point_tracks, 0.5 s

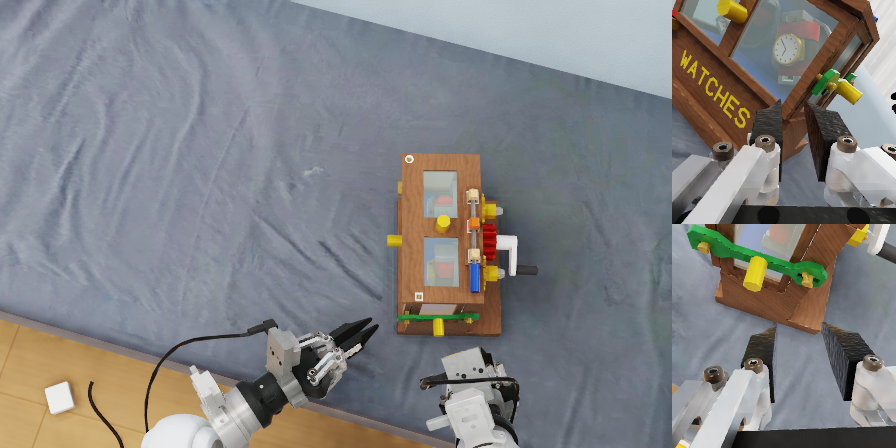R 173 170 1274, 3 -39 92, 94 -31 -17, 29. L 43 136 1328, 83 -53 18, 49 52 -70, 15. Camera 1417, 0 -32 -95
0: (480.7, 409.9, 1.164)
1: (452.8, 362.4, 1.278)
2: (489.7, 351.3, 1.270)
10: (293.4, 377.0, 1.306)
11: (375.3, 334.2, 1.316)
12: (361.8, 318.6, 1.341)

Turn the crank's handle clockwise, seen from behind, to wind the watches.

0: (510.2, 420.6, 1.185)
1: (478.6, 362.9, 1.293)
2: (511.9, 343.7, 1.276)
10: (290.9, 377.3, 1.307)
11: (372.7, 334.3, 1.318)
12: (359.0, 318.8, 1.342)
